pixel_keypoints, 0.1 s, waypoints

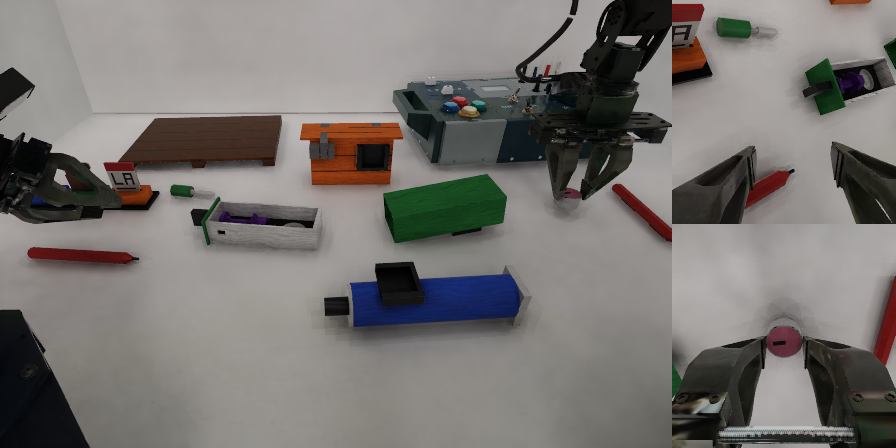R 324 -45 544, 1 82 58, 100 0 -2, 31. L -276 -21 461, 67 28 69, 74 -21 -64, 49. Camera 324, -1 -80 -60

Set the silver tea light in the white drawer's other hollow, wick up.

R757258437707401448738401448 L137415497277462495254484501
